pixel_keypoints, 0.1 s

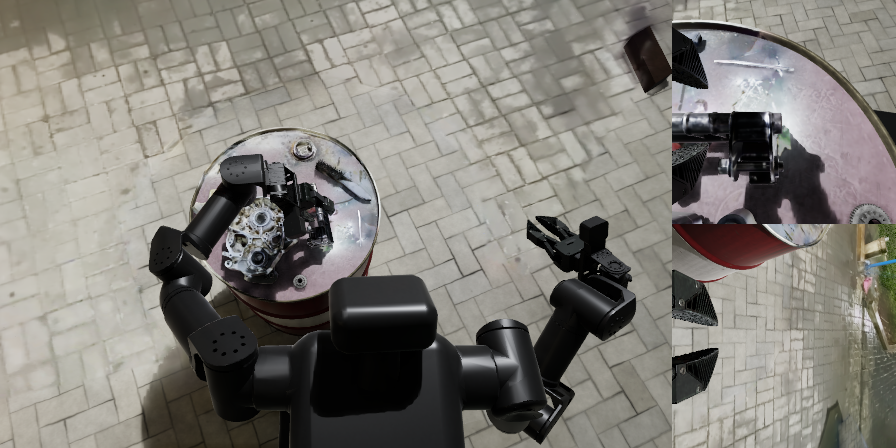R 505 -5 1153, -30 -51 80, 92 -37 11, 22. L -41 -23 1316, 41 32 86, -90 30 32, 51. Camera 1298, -1 -34 -94

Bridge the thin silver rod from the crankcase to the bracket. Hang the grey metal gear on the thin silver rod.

R730536500690500500703493500 L464467499471497500495485499
